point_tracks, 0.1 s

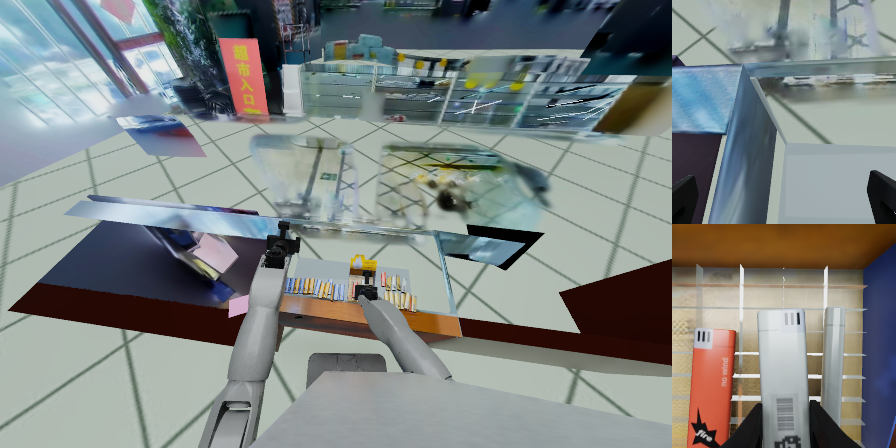R 142 333 944, 6 18 98, 99 8 -7, 24. L -224 65 847, -7 -28 96, 99 12 11, 89. Base. Camera 1003, -1 -58 -81
0: (366.7, 294.7, 0.827)
1: (359.8, 289.9, 0.946)
2: (368.6, 290.8, 0.943)
10: (280.8, 249.5, 0.732)
11: (298.6, 239.8, 0.853)
12: (273.9, 237.2, 0.841)
base: (0.000, 0.000, 0.000)

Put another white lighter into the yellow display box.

0: (366.9, 295.1, 0.839)
1: (362.5, 290.5, 0.958)
2: (366.4, 290.9, 0.956)
10: (280.8, 249.5, 0.732)
11: (298.6, 239.8, 0.853)
12: (273.9, 237.1, 0.841)
base: (0.000, 0.000, -0.001)
